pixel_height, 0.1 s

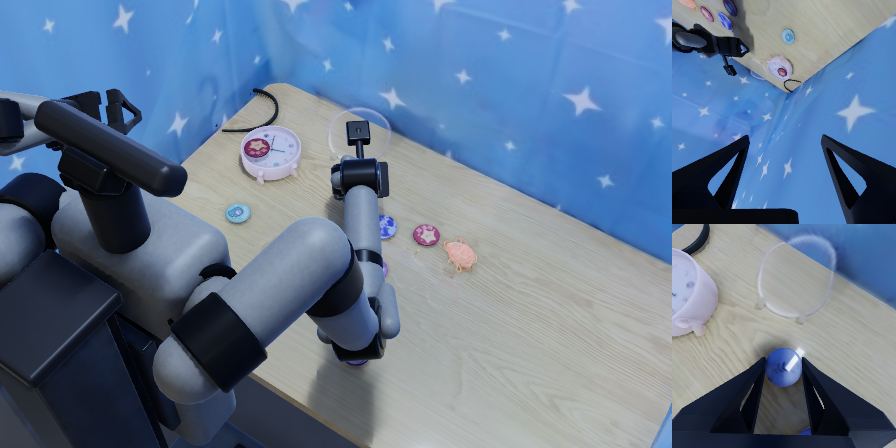R 42 1150 1020, -5 76 64, 100 0 8, 43. L -339 836 864, 41 65 65, -90 41 16, 90. Camera 1177, 0 78 62, 100 0 0

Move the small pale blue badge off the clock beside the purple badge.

R356184020499500500457
